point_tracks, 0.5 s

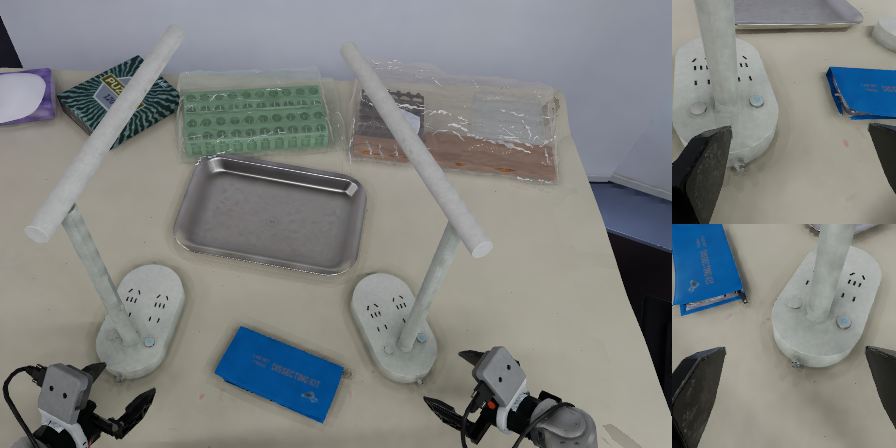R 152 209 828, -70 -23 68, 65 -60 47, 80. L -276 205 797, 45 -42 79, 89 31 -34, 79. Camera 882, 8 -56 -83
0: (529.5, 417.6, 0.746)
1: (426.9, 405.8, 0.804)
2: (469.0, 352.7, 0.851)
10: (48.4, 447.1, 0.702)
11: (154.0, 397.3, 0.780)
12: (95.2, 366.7, 0.813)

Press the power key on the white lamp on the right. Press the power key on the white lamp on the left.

0: (530.4, 417.9, 0.747)
1: (427.8, 405.4, 0.805)
2: (470.3, 352.7, 0.852)
10: (46.4, 448.1, 0.701)
11: (152.9, 398.3, 0.778)
12: (93.6, 366.9, 0.812)
